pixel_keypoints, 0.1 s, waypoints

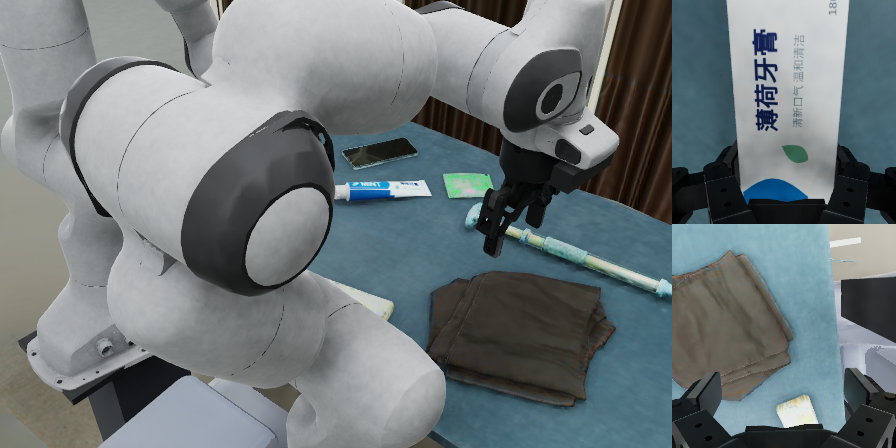R 231 15 966, -3 78 62, -73 41 -55, 85. L -147 -55 1421, -24 75 61, 35 66 -67, 55. Camera 922, 0 -78 -63

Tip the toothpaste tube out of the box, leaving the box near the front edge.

L414368478415462486405427483
